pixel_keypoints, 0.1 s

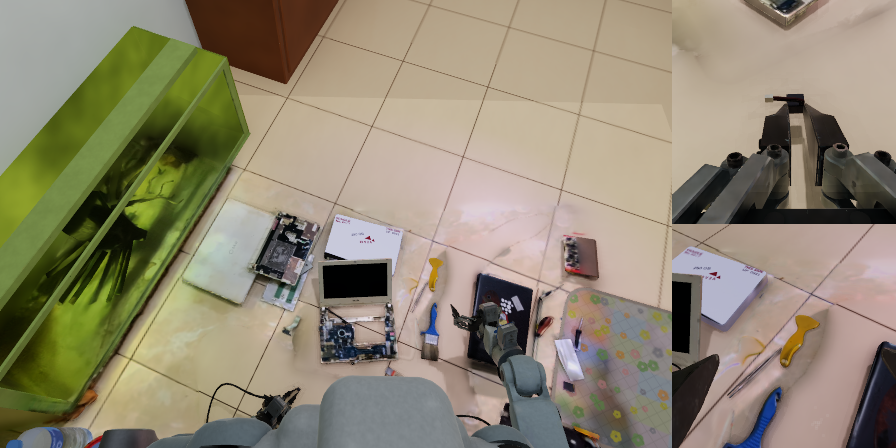R 393 230 1318, -21 -47 86, 97 -22 11, 101. L -129 541 1407, 56 -29 78, 73 62 -29, 10. Camera 1538, -1 -42 -91

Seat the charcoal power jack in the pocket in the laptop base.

L433762488461744490459736489
